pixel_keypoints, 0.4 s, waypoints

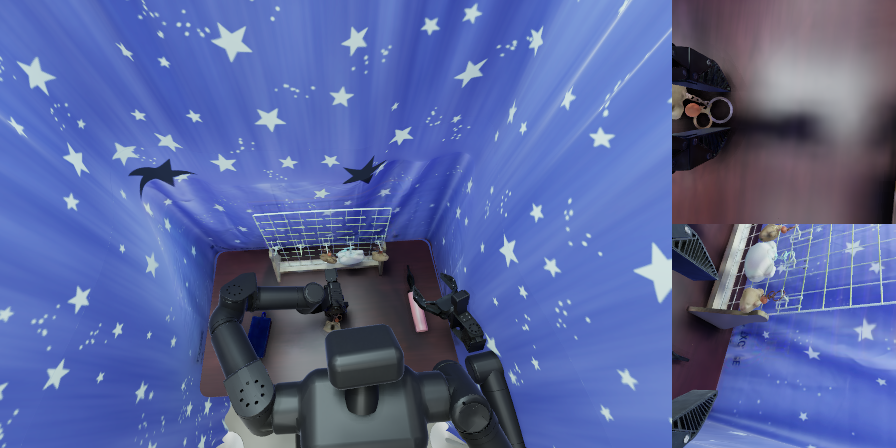R 320 189 1103, -38 -57 73, 91 -37 19, 108. L -1 368 1289, 2 49 87, 99 -14 5, 42. Camera 1316, -2 -49 -87

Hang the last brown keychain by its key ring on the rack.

R611617500573591499605567501 L499620496504630496495632497
